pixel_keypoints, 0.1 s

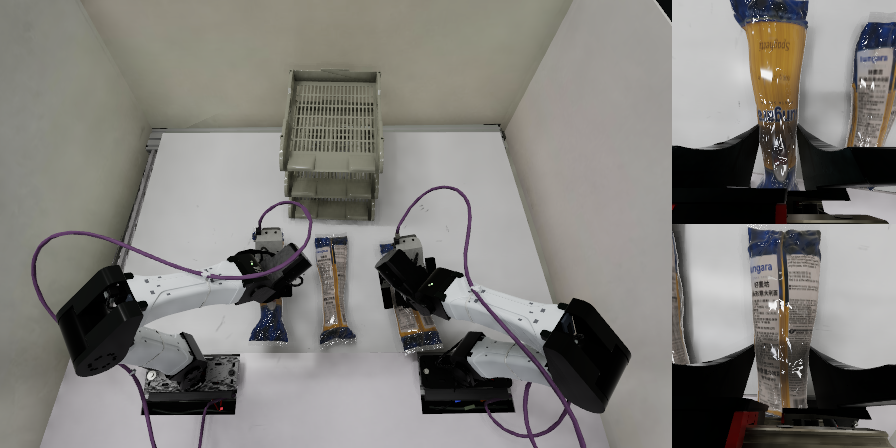R 172 165 950, 2 -6 100, 99 -16 -3, 80. L -160 146 946, -12 -7 99, 99 -3 12, 53. Camera 944, 0 -51 -86

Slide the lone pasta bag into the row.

R566608515545583509569581513 L437610520450590514437590522
